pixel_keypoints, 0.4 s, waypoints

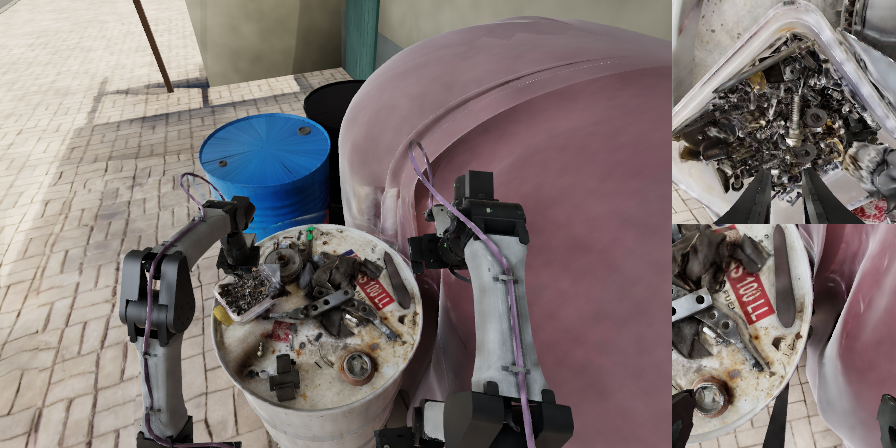R 207 73 671, -4 31 95, 100 -6 6, 90. L -251 142 898, -1 68 73, 100 -2 3, 16. Camera 834, -2 -70 -72

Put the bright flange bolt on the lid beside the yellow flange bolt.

R623532500573556500626550500 L403543529418581527408582528
